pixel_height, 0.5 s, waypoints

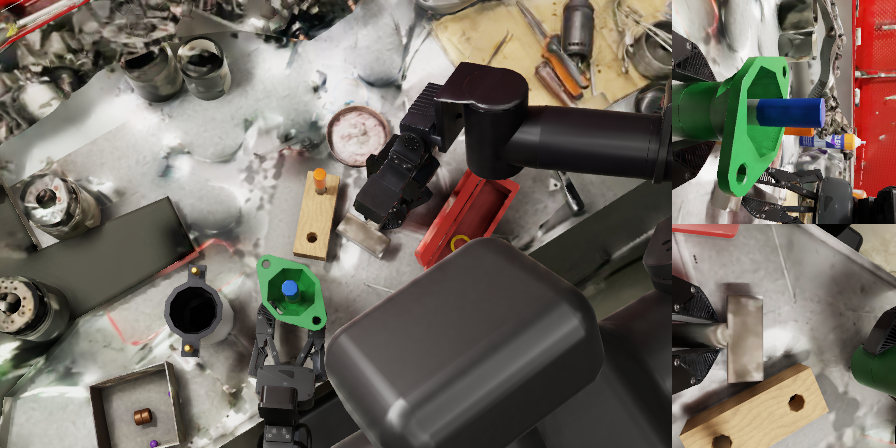R 68 1180 277, -20 94 -28, -83 -1 56, 24. L -62 1153 148, 6 24 97, 100 0 -6, 50. Camera 1203, 0 98 22, 100 0 0

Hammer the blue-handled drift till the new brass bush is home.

R382217021500499498476 L294297051500500500457
